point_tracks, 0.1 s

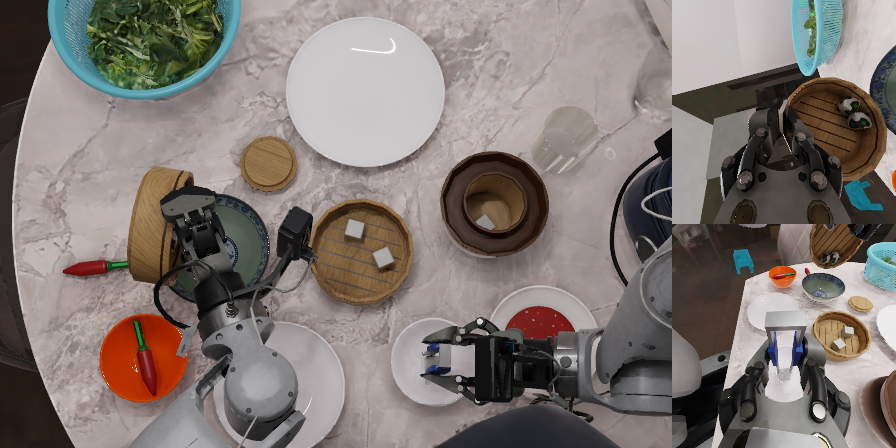R 111 162 1001, -95 1 31, 5 -98 21, 35. L -174 -28 960, -39 -84 37, -9 44 89, 5. Camera 1153, 0 -22 -98
0: (531.2, 362.8, 0.964)
1: (427.9, 382.1, 0.995)
2: (429.4, 336.0, 1.007)
10: (219.4, 290.6, 0.915)
11: (185.4, 204.4, 0.971)
12: (183.8, 194.3, 0.949)

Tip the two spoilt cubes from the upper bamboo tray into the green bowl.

0: (547.4, 359.6, 0.930)
1: (439.1, 372.2, 0.958)
2: (440.6, 335.6, 0.966)
10: (242.2, 303.5, 0.937)
11: (209.8, 211.6, 0.981)
12: (212.2, 204.6, 0.963)
